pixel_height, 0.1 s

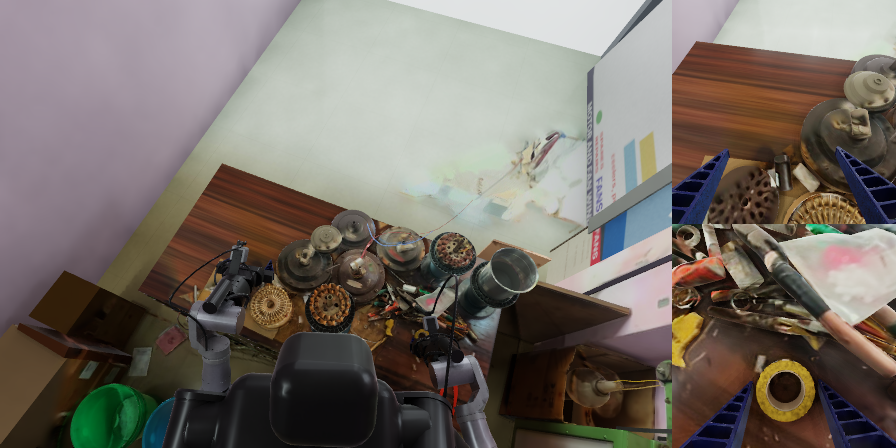R 318 1252 182, -6 87 49, 99 -1 14, 63. L -240 1057 389, 14 59 80, 98 1 -18, 103. Camera 1267, 2 90 44, 100 -2 0

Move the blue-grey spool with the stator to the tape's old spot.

R423337020500500500501
